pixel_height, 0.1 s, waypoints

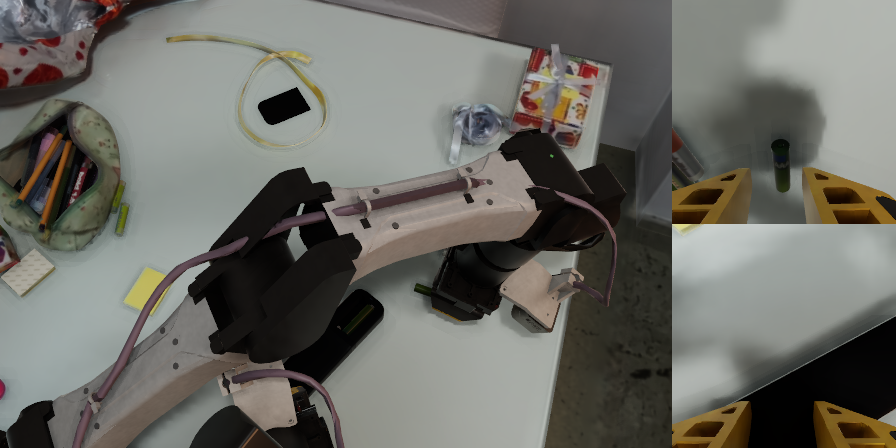R -74 814 245, -23 68 70, 94 -4 34, 31. L 131 807 378, -21 97 11, -38 2 -92, 24. Camera 841, 0 87 49, 100 0 0

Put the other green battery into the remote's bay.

R265412023497499500499 L448292019500498503499
